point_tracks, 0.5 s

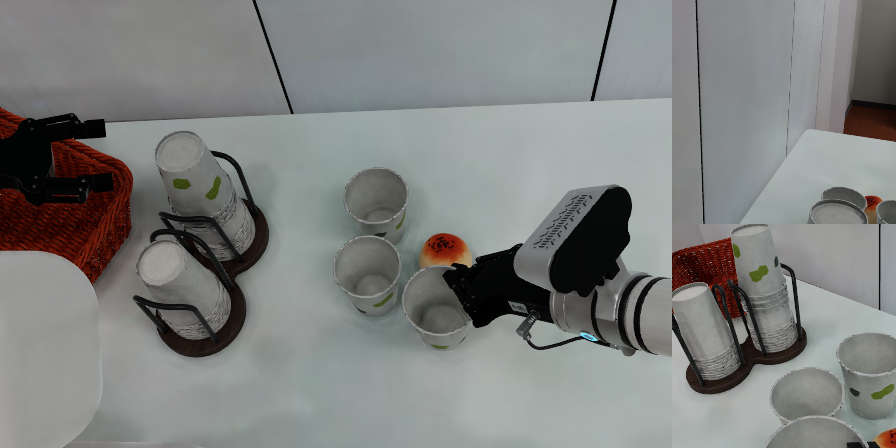R 119 52 750, -56 -8 82, 66 -65 39, 3. L -236 -67 744, 95 -12 30, 27 81 -52, 62. Camera 806, -15 -48 -87
0: (554.4, 295.4, 0.651)
1: (450.3, 284.5, 0.745)
2: (464.1, 268.8, 0.754)
10: (-39.2, 167.5, 0.709)
11: (99.3, 188.2, 0.723)
12: (90.8, 124.4, 0.766)

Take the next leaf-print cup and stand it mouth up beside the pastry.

0: (551.6, 304.2, 0.669)
1: (452.4, 292.7, 0.766)
2: (464.3, 279.2, 0.773)
10: (-28.6, 178.6, 0.725)
11: (106.9, 199.8, 0.741)
12: (97.9, 135.1, 0.781)
